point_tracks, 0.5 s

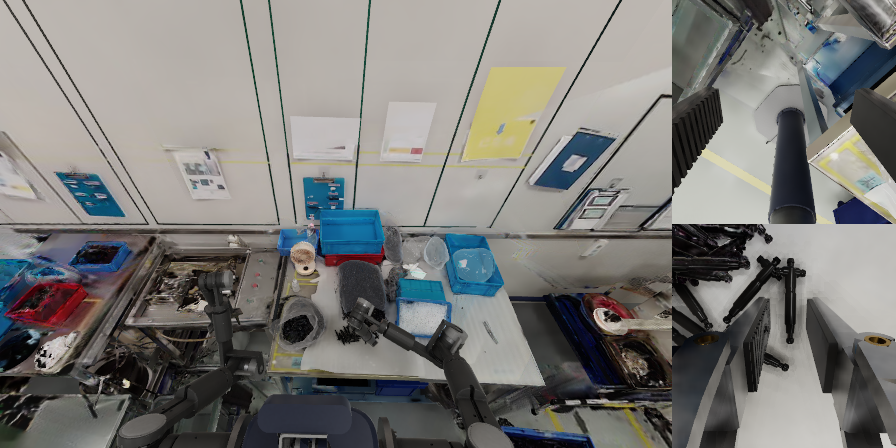R 169 537 1284, 30 51 81, 54 61 -59, 23. L -455 450 1175, 1 75 67, 78 -42 46, 74. Camera 1315, 1 -70 -71
0: (366.5, 333.8, 1.187)
1: (369.2, 334.7, 1.297)
2: (374.9, 342.6, 1.271)
10: (221.9, 314.1, 1.095)
11: (240.2, 322.4, 1.197)
12: (219.2, 335.6, 1.153)

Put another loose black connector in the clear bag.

0: (366.5, 334.5, 1.192)
1: (370.6, 337.4, 1.295)
2: (373.3, 341.0, 1.283)
10: (221.8, 314.2, 1.095)
11: (240.2, 322.5, 1.196)
12: (219.1, 335.6, 1.153)
